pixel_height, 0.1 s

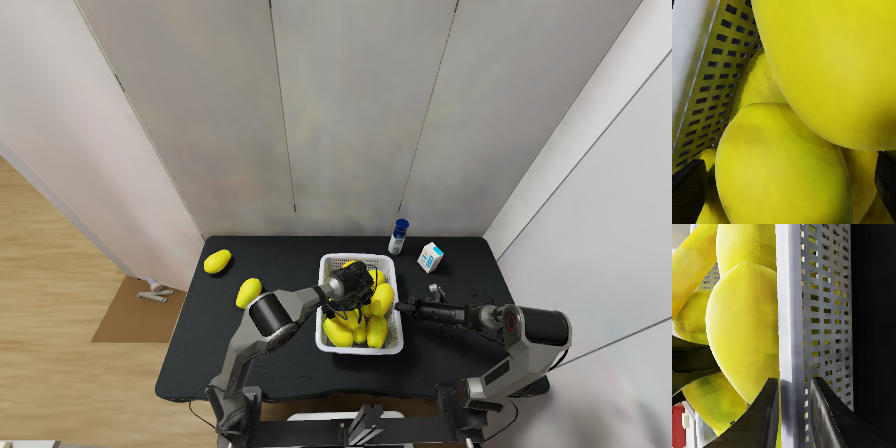R 227 873 391, -77 52 36, 55 83 -2, 14. L 46 872 383, -14 99 5, 90 10 41, 95. Camera 977, 2 76 64, 100 -3 0

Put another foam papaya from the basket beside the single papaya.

R400308102499501499491 L342309105499500502499
